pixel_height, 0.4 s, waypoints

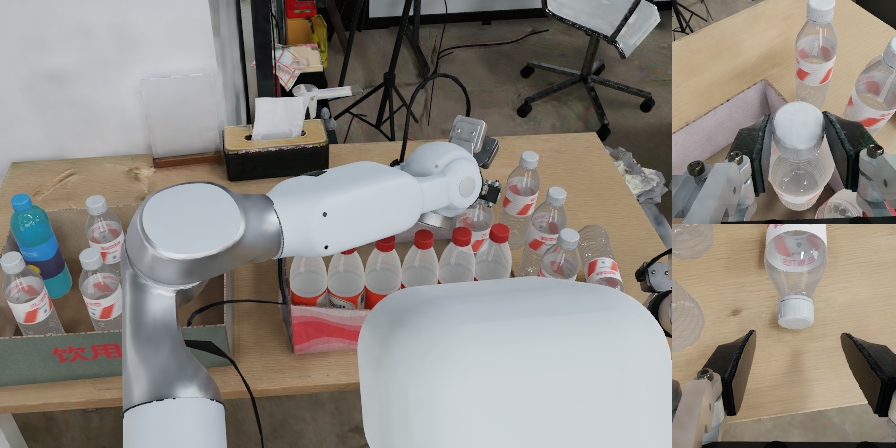R 492 907 766, 5 76 65, 100 0 -7, 53. L 240 735 889, 36 62 69, 89 0 -46, 32. Camera 986, 0 67 74, 100 0 0

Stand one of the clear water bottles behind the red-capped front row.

R626314079500500500499 L483191245501500500468
